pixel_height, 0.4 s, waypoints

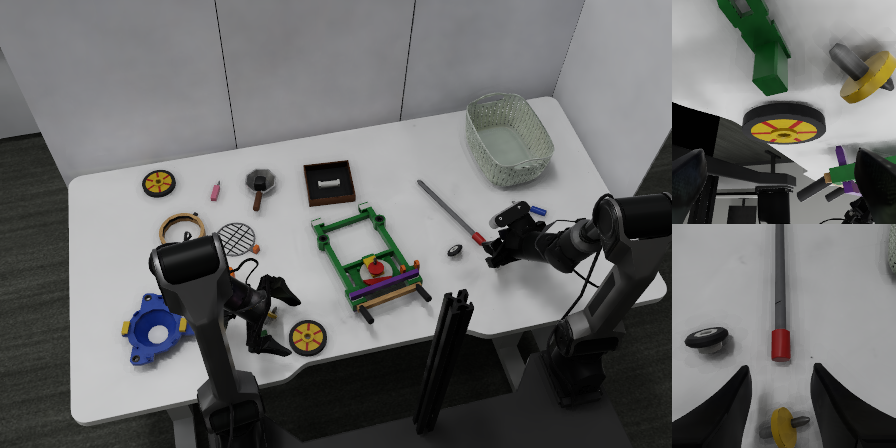R 329 1178 804, -38 72 59, 81 -6 59, 39. L -89 1180 608, 70 71 -9, 12 1 99, 99. Camera 1231, 0 81 58, 100 0 0

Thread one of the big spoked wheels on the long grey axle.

R484239028500501499501 L303334025500500500501
